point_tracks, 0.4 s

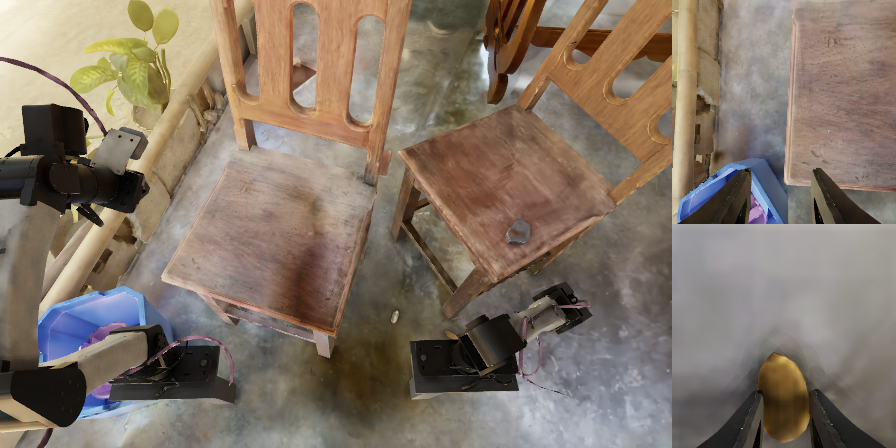R 493 422 1304, 1 46 89, -95 27 -13, 24. L -362 -67 704, 4 -6 100, 95 30 -2, 31. Camera 1367, 0 -47 -88
0: (496.9, 343.7, 1.198)
1: (489.9, 348.6, 1.307)
2: (478.1, 352.7, 1.301)
10: (89.8, 184.5, 0.584)
11: (147.9, 191.1, 0.703)
12: (121.4, 182.7, 0.704)

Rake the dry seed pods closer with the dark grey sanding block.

0: (496.3, 344.1, 1.198)
1: (488.5, 349.3, 1.307)
2: (478.5, 352.8, 1.302)
10: (89.8, 184.5, 0.584)
11: (147.8, 191.0, 0.703)
12: (121.6, 182.8, 0.704)
